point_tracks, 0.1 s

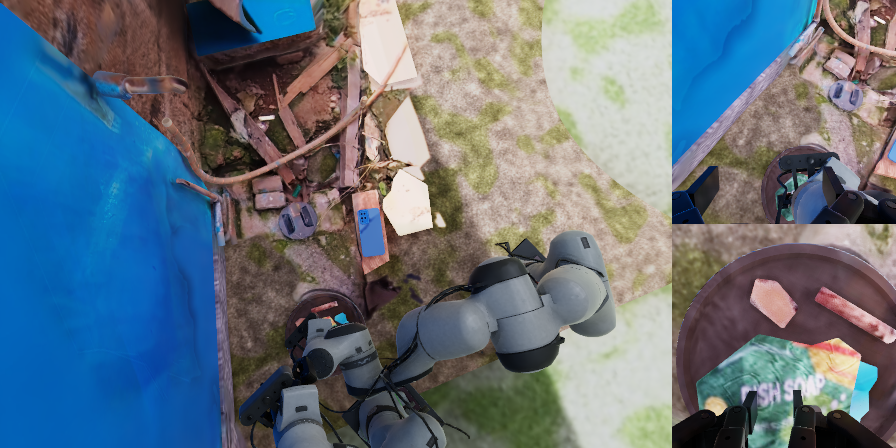R -41 375 1250, 0 15 99, 67 -73 11, 32. L -128 331 891, -31 -24 92, 73 -68 7, 88. Camera 1429, 0 -13 -99
0: (321.9, 348.2, 1.132)
1: (317.6, 348.5, 1.247)
2: (328.6, 336.0, 1.253)
10: (289.9, 406.0, 0.780)
11: (296.9, 353.8, 0.894)
12: (261.6, 387.8, 0.887)

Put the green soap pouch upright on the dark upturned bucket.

0: (322.4, 353.9, 1.147)
1: (321.2, 348.8, 1.265)
2: (325.6, 344.1, 1.267)
